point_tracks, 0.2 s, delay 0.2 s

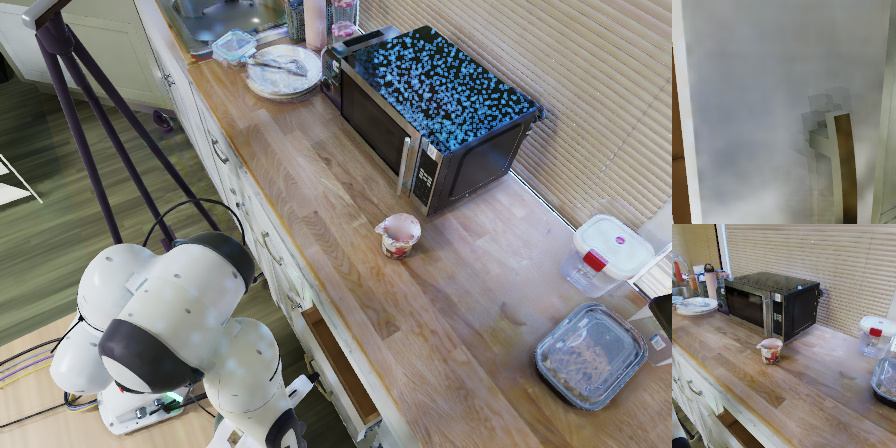R -60 387 1103, 53 -24 81, -48 70 52, 27. Camera 983, 0 -57 -82
0: (280.9, 408.9, 1.005)
1: (316.0, 375.9, 1.090)
2: (307.3, 385.8, 1.115)

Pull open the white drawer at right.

0: (273.7, 411.3, 0.953)
1: (314.2, 379.3, 1.040)
2: (296.6, 396.9, 1.072)
